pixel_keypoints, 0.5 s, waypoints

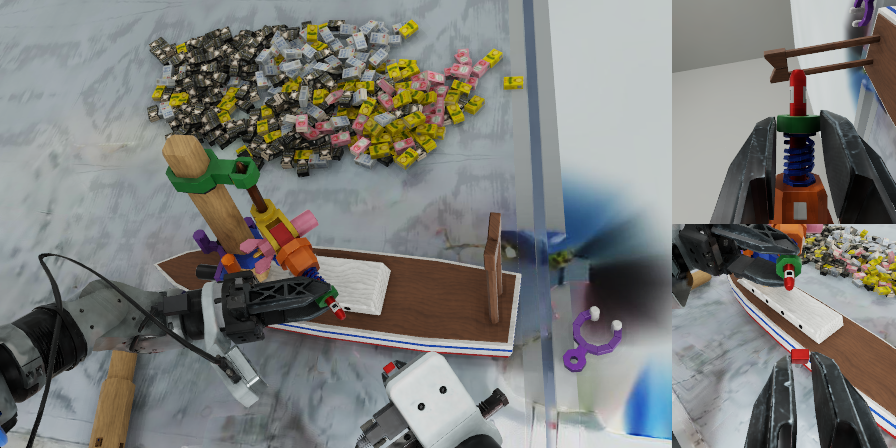R 52 132 598, -44 -42 79, 81 -57 15, 9. L -13 68 656, 98 -16 -8, 14 43 89, 21. Camera 717, -21 -55 -81

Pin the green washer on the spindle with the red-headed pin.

R590763466509652482528633480 L363630502485604491482594520
